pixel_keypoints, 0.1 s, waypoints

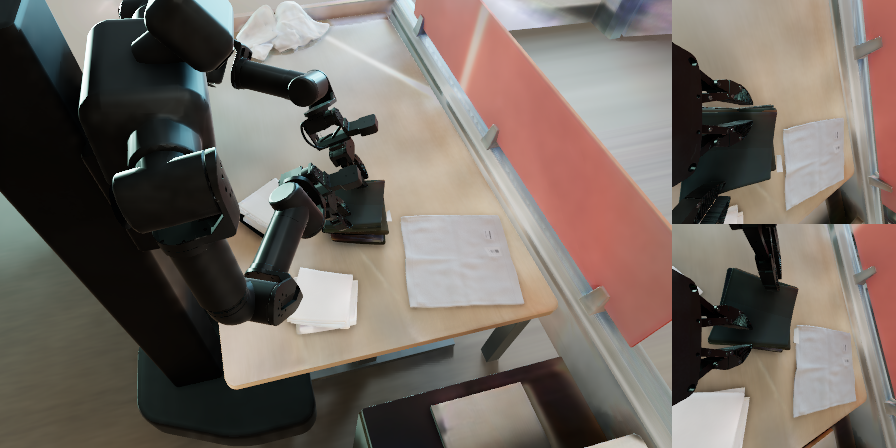R 28 -13 1276, 47 37 80, 11 87 -47, 30. L 79 -129 1363, 48 58 66, -6 77 -63, 29. Camera 1122, 0 -59 -81

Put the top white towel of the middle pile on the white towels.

R489456479509470483512497479 L504383481523436480524414484
